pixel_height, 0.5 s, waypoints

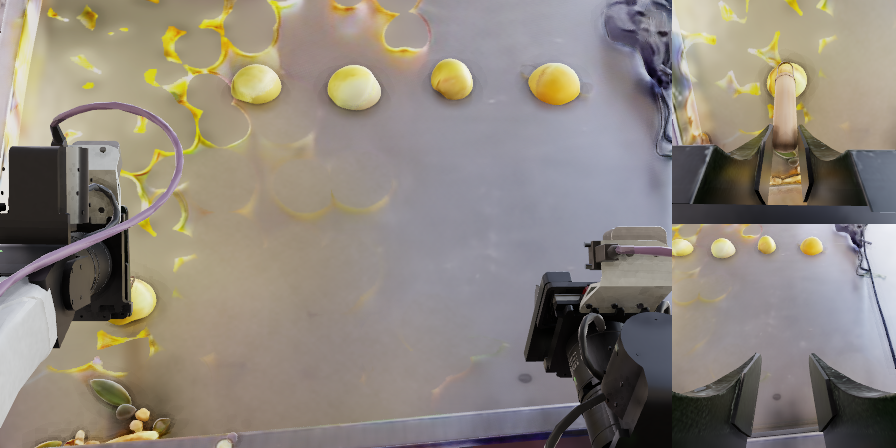R 225 704 415, -2 22 98, 100 0 2, 48. L -213 754 441, -1 79 61, 100 0 1, 23. Camera 852, 1 82 57, 100 -2 0

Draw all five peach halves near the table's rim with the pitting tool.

R570294149500500500499 L104268133534502500477
